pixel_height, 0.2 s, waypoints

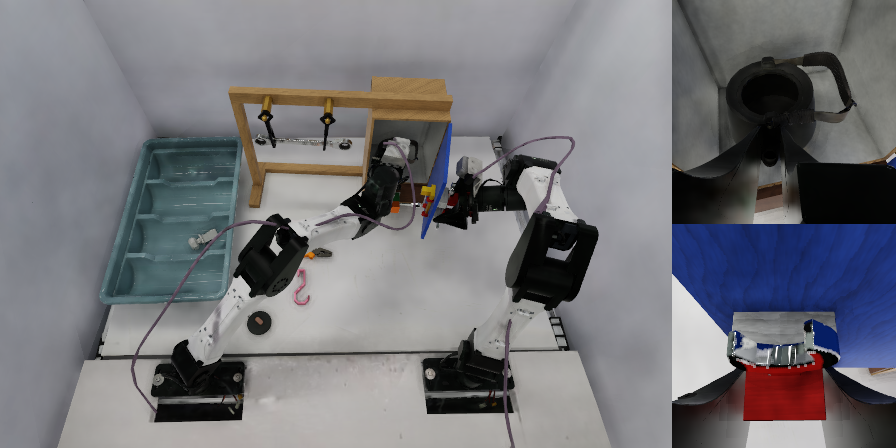R 257 758 515, -91 36 20, 21 0 98, 46. L 152 777 681, 24 7 97, 97 3 -24, 16. Camera 942, 1 85 53, 100 -1 0

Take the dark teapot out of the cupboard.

R439210185500500500455 L393165171503508498484
